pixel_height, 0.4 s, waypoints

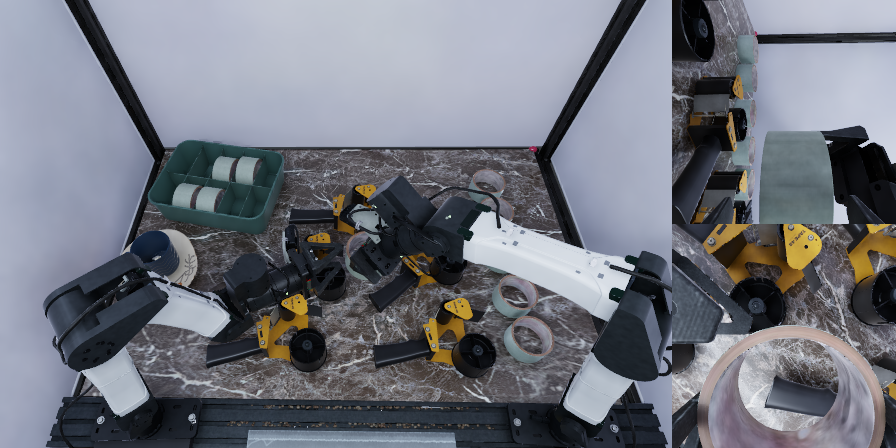R 50 678 402, -43 84 32, 62 2 79, 87. L -14 697 400, 87 5 49, 3 -100 3, 67. Camera 860, -2 82 57, 100 2 0

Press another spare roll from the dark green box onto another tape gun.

R369250184501501499482 L287229177514502552501
